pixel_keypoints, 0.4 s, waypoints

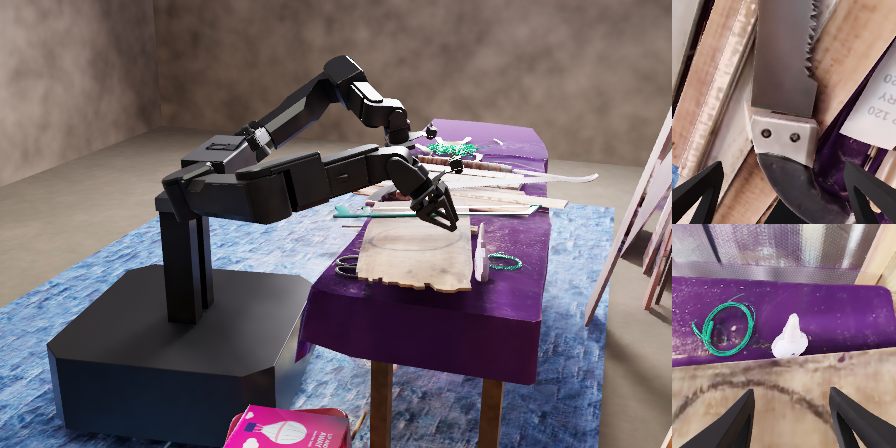R 244 -4 1581, 68 72 11, -21 34 -92, 50. L 190 -153 2092, 20 84 50, 15 48 -86, 83. Base. Camera 661, 0 -94 -34

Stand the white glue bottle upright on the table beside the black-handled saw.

R585447491624502489621517493 L561361500571430502564409499
